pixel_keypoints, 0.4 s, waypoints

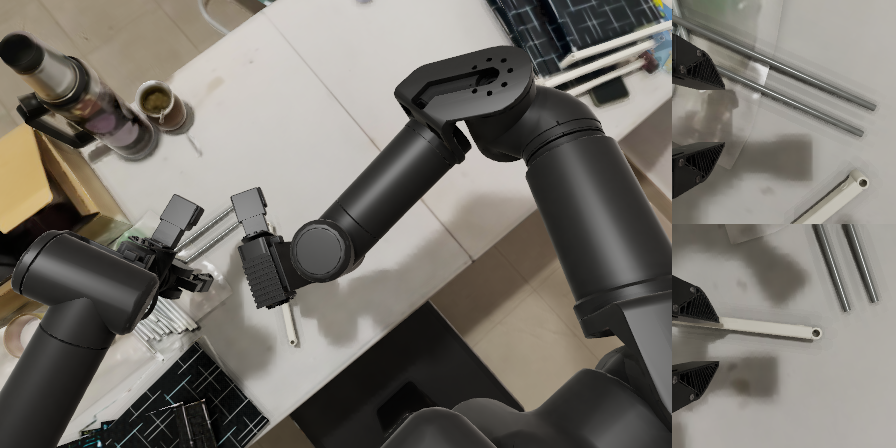R -90 86 791, -3 12 99, 94 -34 7, 36. L -271 94 792, 4 11 99, 89 44 -8, 50. Camera 872, 0 -17 -99

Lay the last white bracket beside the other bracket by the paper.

R512471491492493491519468494 L400590486433589492399590484
